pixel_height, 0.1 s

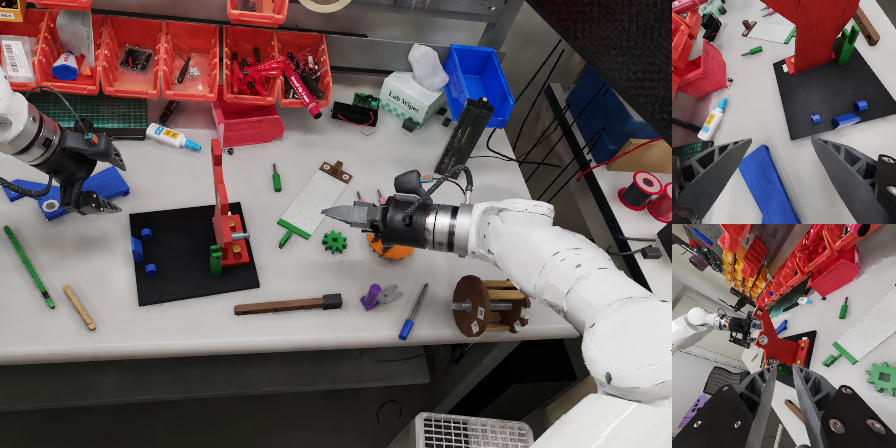R 125 708 544, -90 34 28, 44 78 45, 18. L -222 771 604, 49 84 24, 6 24 -97, 68. Camera 858, 15 79 60, 98 -18 0

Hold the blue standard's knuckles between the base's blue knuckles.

R331218151500500500500 L105189076497484490501
